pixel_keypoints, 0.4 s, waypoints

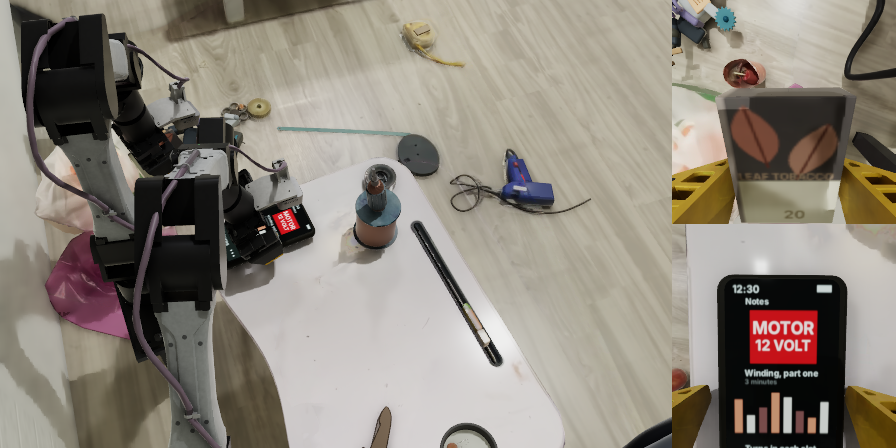R -124 5 1246, 34 36 87, 41 78 -48, 93. L -315 -119 1294, 11 46 88, 60 68 -43, 63. Camera 1346, 0 -53 -85

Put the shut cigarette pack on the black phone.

R390438481410444484436525481 L297339500332420501310379499
